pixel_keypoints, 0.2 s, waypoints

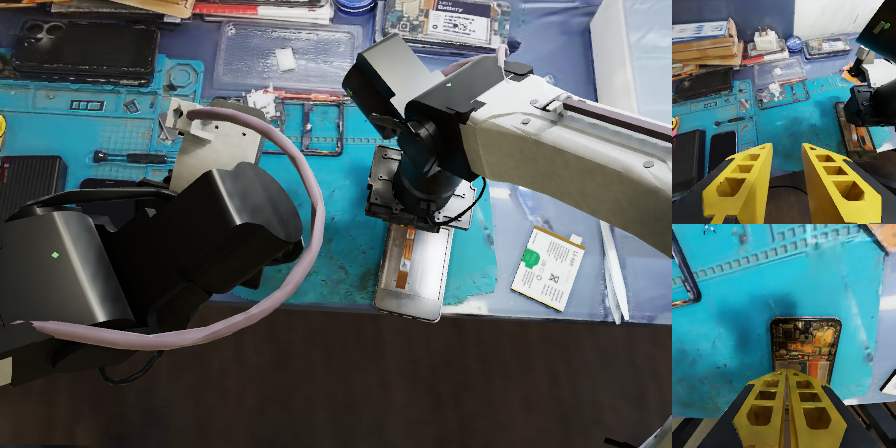R 78 -12 722, -5 27 96, 98 21 -1, 0. L -89 -25 579, 14 -40 91, 97 25 -4, 28. Camera 702, 5 -37 -93

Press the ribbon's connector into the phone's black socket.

R594426518567485514585490514 L349549500423466500370446500
